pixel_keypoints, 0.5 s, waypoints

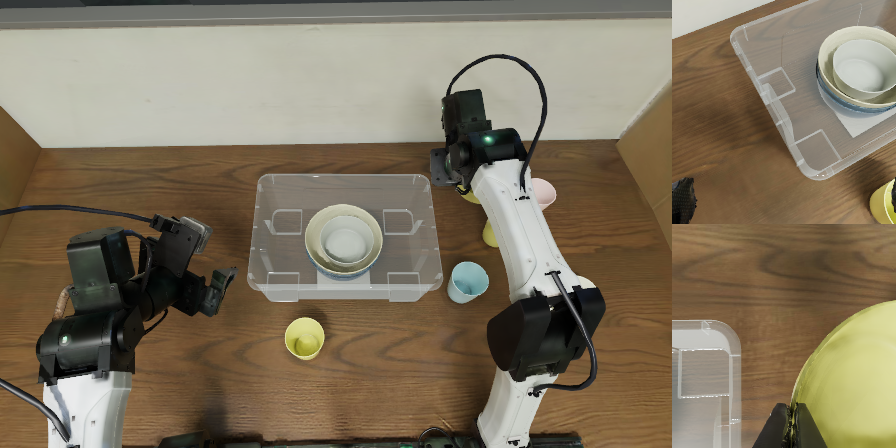R 237 -108 799, 17 -4 98, 98 -5 -18, 3. L -205 60 647, 35 -28 89, 89 40 -22, 92. Camera 883, 1 -49 -87

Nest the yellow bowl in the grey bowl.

R518464514516467512524463515 L316604500403579499344533501
